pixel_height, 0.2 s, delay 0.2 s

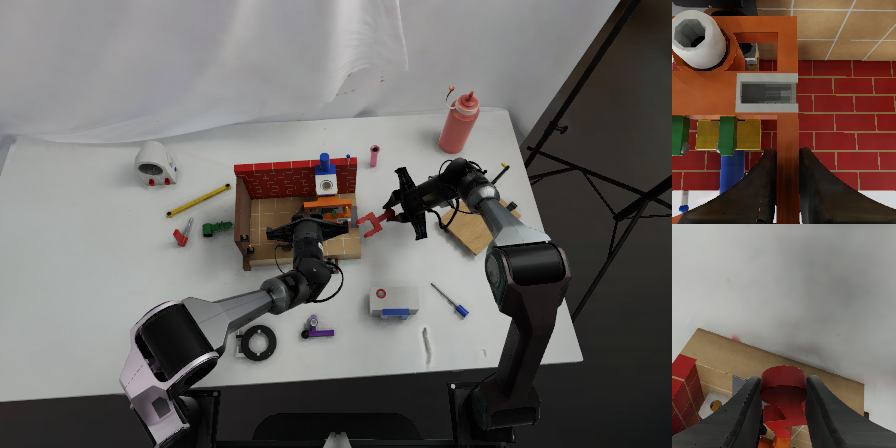R 123 861 432, -53 84 9, 26 27 -93, 25. L -67 794 401, -7 50 86, -100 0 -8, 11. Camera 940, -1 91 42, 100 1 0

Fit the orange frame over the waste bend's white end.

R387210072479533501475 L308212146500500500489
